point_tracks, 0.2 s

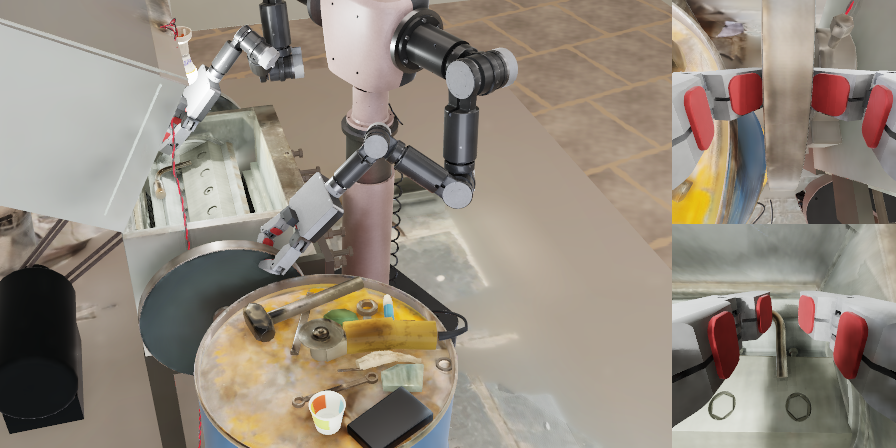R -507 -228 2463, -60 70 38, -23 -60 76, 33. L -186 97 2061, -67 67 32, -24 -60 76, 11. Base. Head -10 60. Camera 1378, 0 -79 -61
0: (185.6, 115.9, 2.418)
1: (164.6, 151.4, 2.443)
2: (163.3, 141.9, 2.483)
10: (292.2, 231.1, 2.022)
11: (259.3, 259.5, 2.073)
12: (261.5, 267.5, 2.049)
base: (0.000, 0.000, 0.000)
head: (-0.173, 1.048)

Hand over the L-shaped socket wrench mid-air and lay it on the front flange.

0: (185.7, 115.8, 2.418)
1: (164.6, 151.3, 2.443)
2: (163.4, 141.8, 2.483)
10: (293.9, 231.9, 2.024)
11: (261.6, 260.6, 2.075)
12: (263.6, 268.5, 2.052)
head: (-0.172, 1.047)
